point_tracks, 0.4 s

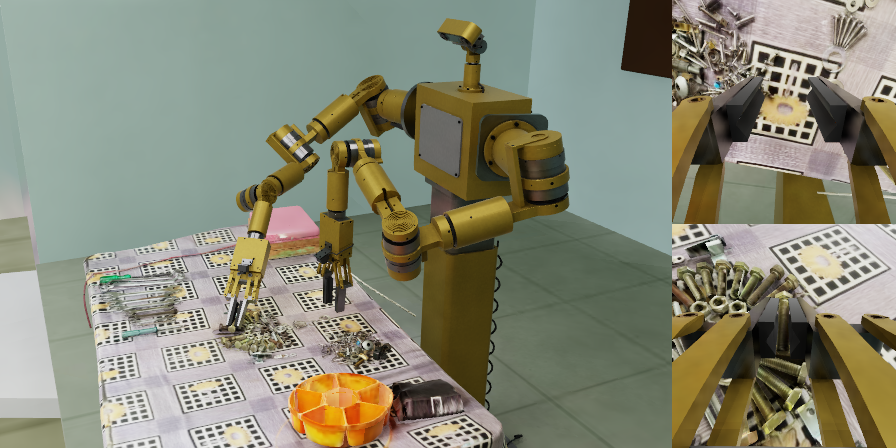R -250 240 1777, -17 86 -48, -98 -10 16, 8. L -6 193 1771, -3 94 33, -57 -29 77, 39. Camera 867, 0 -94 -34
0: (245.7, 277.7, 1.834)
1: (240.1, 322.2, 1.774)
2: (229.2, 320.8, 1.779)
10: (335.3, 257.4, 1.731)
11: (327.0, 298.3, 1.794)
12: (340.5, 307.3, 1.748)

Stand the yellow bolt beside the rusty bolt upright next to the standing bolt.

0: (248.7, 261.1, 1.824)
1: (241.1, 305.7, 1.770)
2: (233.5, 304.9, 1.775)
10: (335.3, 257.4, 1.731)
11: (327.0, 298.3, 1.793)
12: (340.5, 307.2, 1.748)
